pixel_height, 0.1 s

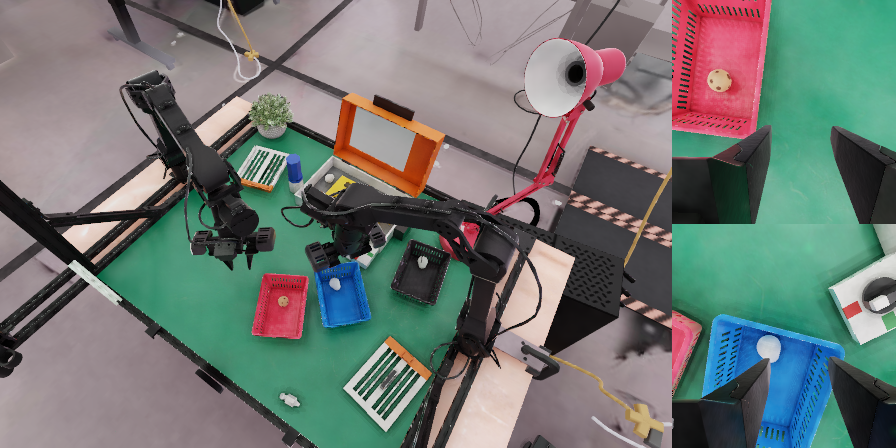R 20 814 442, -6 100 7, 90 2 43, 37. L -221 796 418, 5 93 -36, -100 4 -3, 37. Camera 914, 0 83 55, 100 0 0

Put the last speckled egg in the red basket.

R347248106504514499501 L240265117500500500501
